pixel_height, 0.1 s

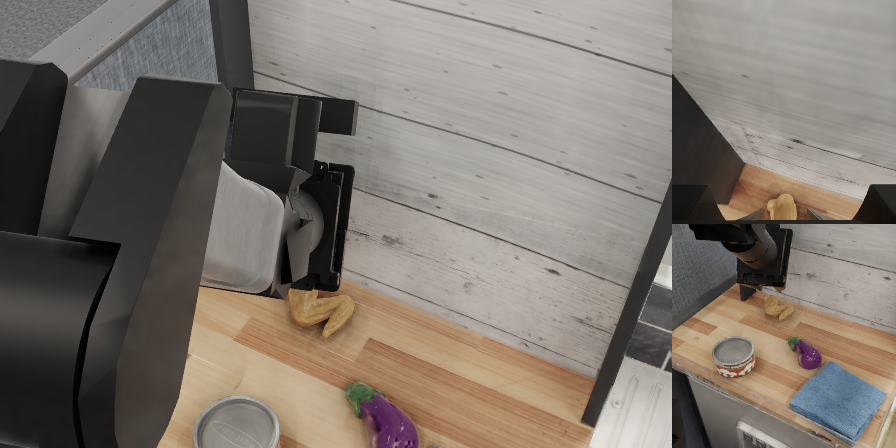R -30 561 505, 14 64 75, 98 0 -18, 36. Camera 612, 0 71 70, 100 0 0

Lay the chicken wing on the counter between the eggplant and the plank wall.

R301264053502499500514
